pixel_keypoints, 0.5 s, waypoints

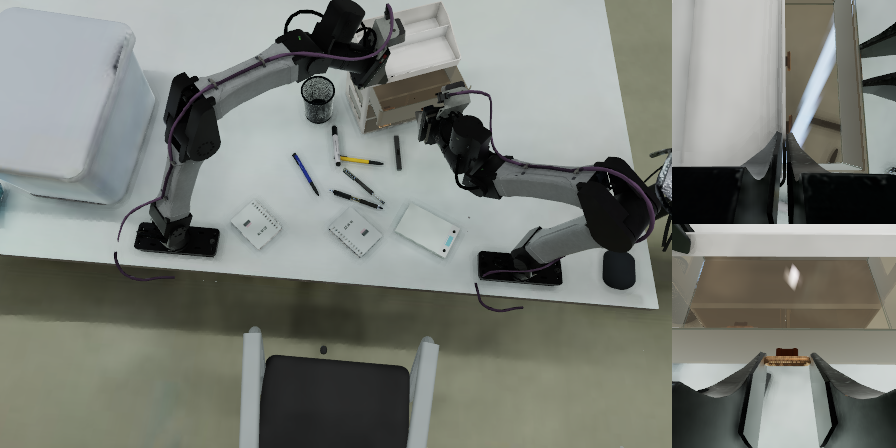R 213 -264 1017, -30 -83 47, 95 -28 11, 35. L 109 -335 985, 82 -4 57, 28 90 -34, 4. Camera 1036, 2 -35 -94

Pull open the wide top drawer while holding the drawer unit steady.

R611392499586337501594334497 L505267497550283496548274494
